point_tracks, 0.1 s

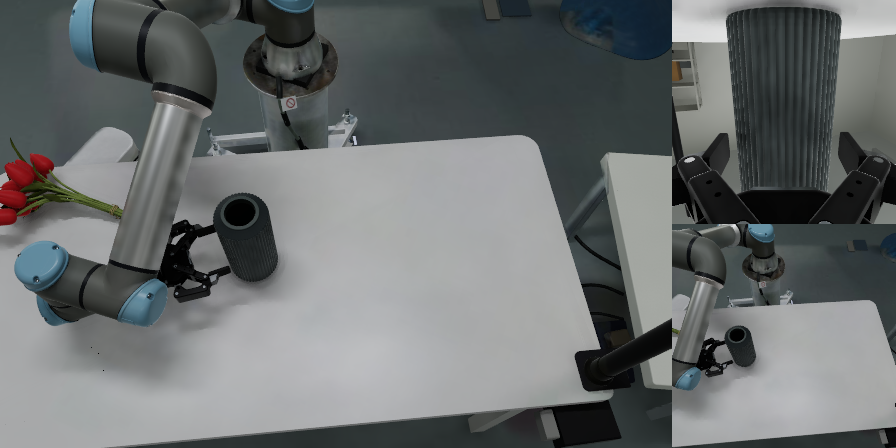R -206 44 984, 93 -32 18, -36 -83 43, 87. Camera 987, 1 -47 -88
0: (158.8, 269.7, 0.963)
1: (231.9, 273.1, 0.961)
2: (215.9, 223.8, 1.007)

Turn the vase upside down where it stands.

0: (166.4, 266.9, 0.964)
1: (239.4, 270.5, 0.962)
2: (223.0, 221.0, 1.009)
